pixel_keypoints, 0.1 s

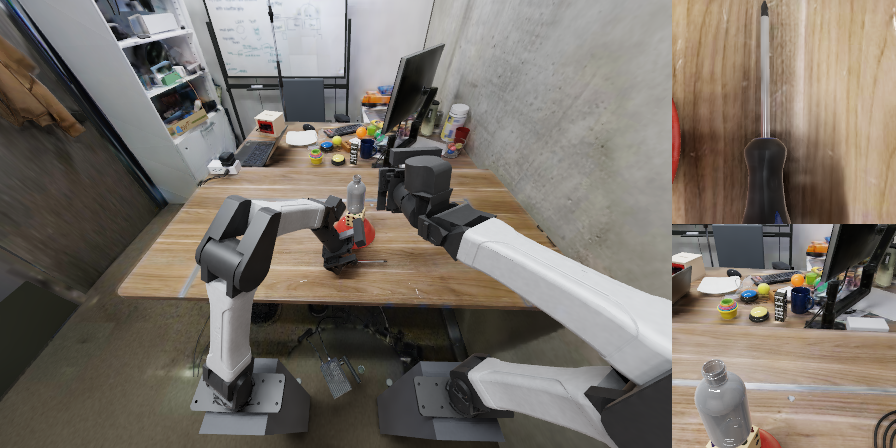R 149 -73 569, -5 -50 86, 100 -6 3, 60. L 2 136 721, 46 64 61, 0 69 -73, 59. Camera 632, -1 -69 -73

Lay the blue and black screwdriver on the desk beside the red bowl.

R573491499544460501571457500 L478510442500557453500532444
